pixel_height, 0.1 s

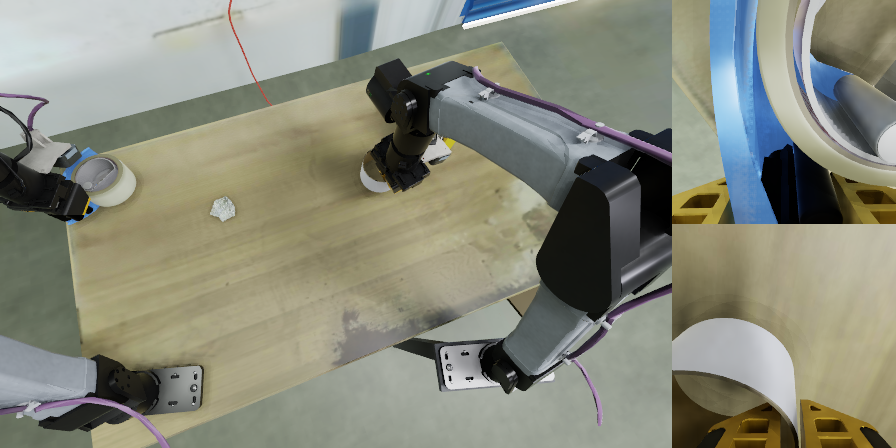R 131 551 271, 0 100 -1, 51 -1 -86, 6. L -483 555 210, 0 100 -1, 100 0 -8, 38. Camera 610, 3 95 31, 100 -3 0

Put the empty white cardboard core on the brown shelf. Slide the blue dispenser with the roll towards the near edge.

R410185083503499501494 L076208082502497501462
